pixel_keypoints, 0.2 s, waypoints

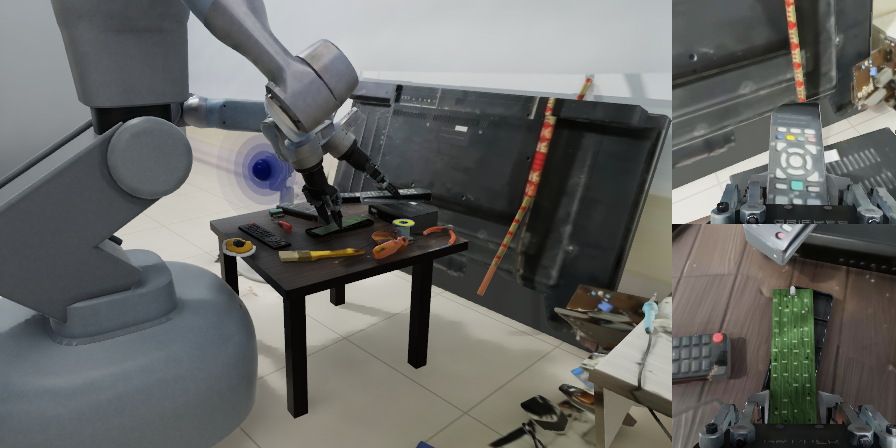R -5 -2 1260, 30 74 60, 71 24 -66, 40. L 158 -79 1370, 72 59 37, 21 33 -92, 47. Camera 448, 0 -94 -34

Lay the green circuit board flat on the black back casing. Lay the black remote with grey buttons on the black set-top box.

R482433497487487500509497493 L526403495563453491554442498
